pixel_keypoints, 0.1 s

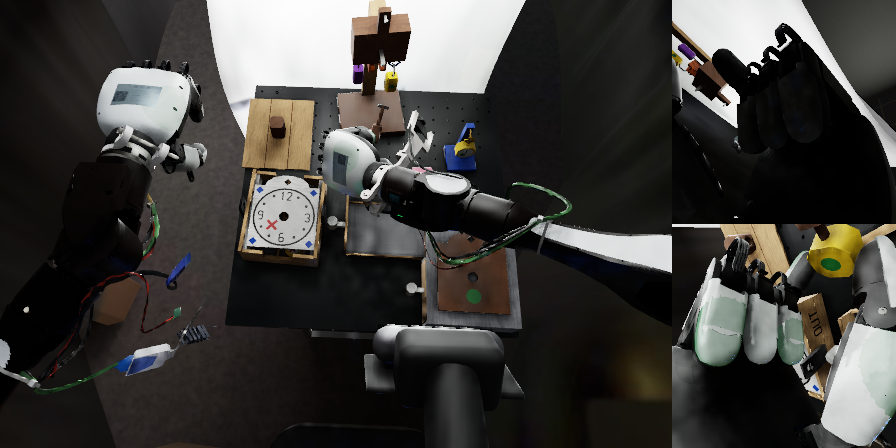R 55 -112 802, 9 9 99, 92 39 -11, 30, tips 40 99 69, 43 46 77, 23 76 1, 39 72 -12, 53 71 -25. L -192 -126 624, 57 -3 82, -4 -100 -1, 28, tips 33 -100 75, 36 -49 83, 15 -76 10, 30 -76 -4, 44 -76 -15. Camera 784, 0 -36 -93

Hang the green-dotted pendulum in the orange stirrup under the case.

R539382520531379511542381519t500500500i500500500l500500501 L276345501360335501361394501t500501500i500500500
